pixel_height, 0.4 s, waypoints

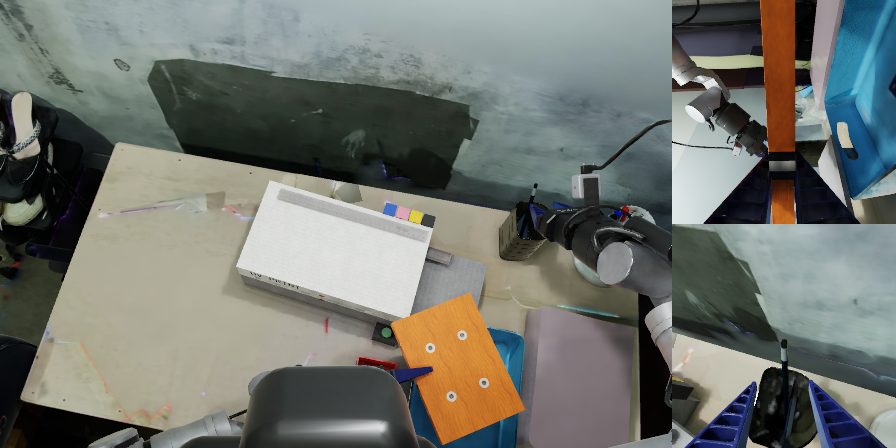R 423 1032 444, -21 65 73, 98 14 16, 49. L 179 1061 131, 98 0 19, -1 100 2, 18. Camera 1221, 1 93 36, 100 -2 0

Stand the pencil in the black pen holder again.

R544202185502499499501 L432380137498502498482
